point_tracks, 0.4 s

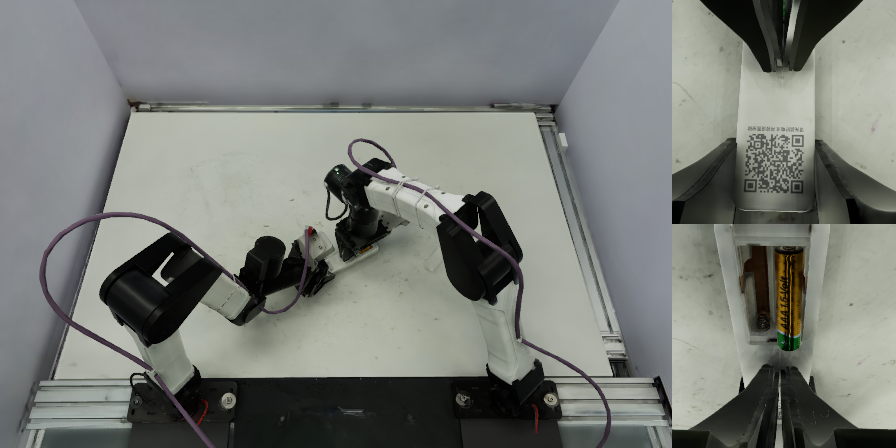R 26 66 1016, 0 52 86, 51 74 -45, 0. L -22 98 1018, 78 -21 59, 54 72 -44, 37. Camera 945, -1 -51 -86
0: (348.8, 226.2, 0.913)
1: (345.3, 250.8, 1.021)
2: (350.1, 257.8, 1.012)
10: (279.8, 284.4, 0.947)
11: (333.0, 278.5, 1.006)
12: (319.5, 258.8, 1.031)

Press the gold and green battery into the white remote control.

0: (349.8, 227.3, 0.912)
1: (346.4, 251.8, 1.020)
2: (351.2, 258.8, 1.011)
10: (279.8, 284.4, 0.947)
11: (328.6, 272.0, 1.014)
12: (323.8, 265.0, 1.023)
